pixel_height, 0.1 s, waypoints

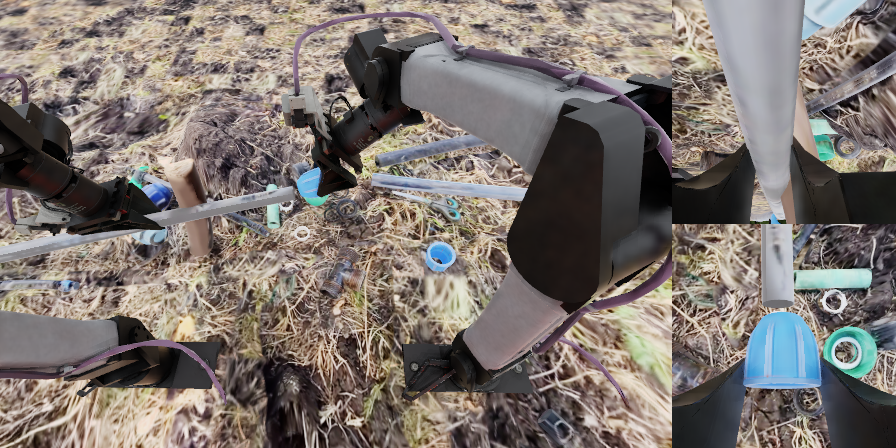R -35 403 313, -77 62 -15, -16 4 99, 52. L -347 455 256, 20 98 4, -15 0 99, 23. Camera 818, -1 88 48, 100 1 0

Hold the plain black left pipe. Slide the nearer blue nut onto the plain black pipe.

R319177425506500479484 L156223362499502500489
